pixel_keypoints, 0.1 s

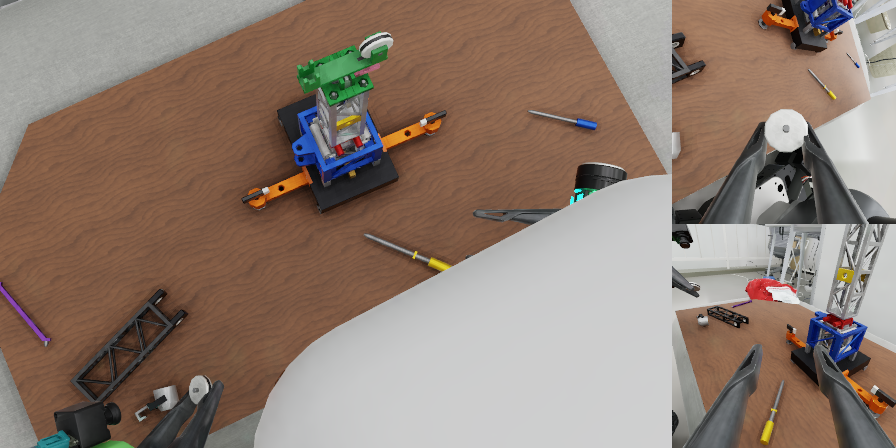R 128 11 678, -98 -19 -3, 19 -98 9, 35. L -115 144 681, 39 -69 61, 75 -14 -64, 23. Camera 817, 0 -17 -99

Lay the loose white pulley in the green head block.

R772567508631586501641482501 L297896502386742507372742486
